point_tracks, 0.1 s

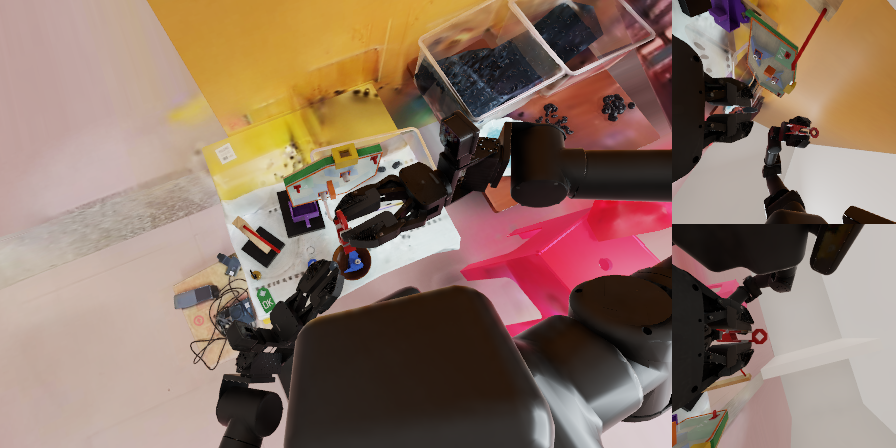R 15 5 507, -90 41 -12, -42 -76 50, 21. L -9 95 651, 61 -79 -8, 57 51 -64, 12. Camera 900, 1 -27 -96
0: (412.0, 196.4, 0.522)
1: (351.5, 237.3, 0.497)
2: (340.2, 217.3, 0.517)
10: (296.2, 316.3, 0.661)
11: (336.0, 275.6, 0.641)
12: (327.1, 266.2, 0.661)

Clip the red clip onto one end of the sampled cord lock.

0: (411.0, 202.4, 0.538)
1: (349.2, 237.0, 0.518)
2: (343.9, 227.5, 0.528)
10: (299.3, 311.8, 0.664)
11: (339.5, 273.5, 0.638)
12: (334.2, 266.7, 0.650)
